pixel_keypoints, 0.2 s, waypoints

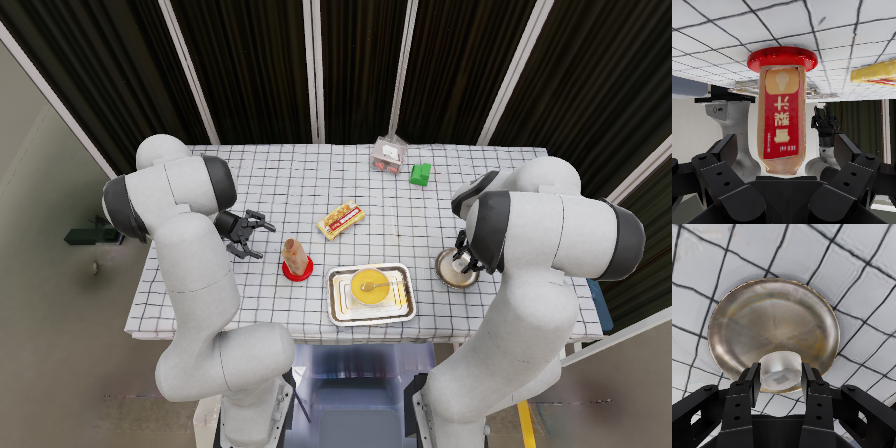R 376 116 1173, -28 62 73, 42 77 -49, 35. L -202 55 1157, 91 41 6, 34 -81 47, 85. Camera 1120, 0 -52 -85

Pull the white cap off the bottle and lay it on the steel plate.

R644529520621558512624566527 L394502499439505501422553495
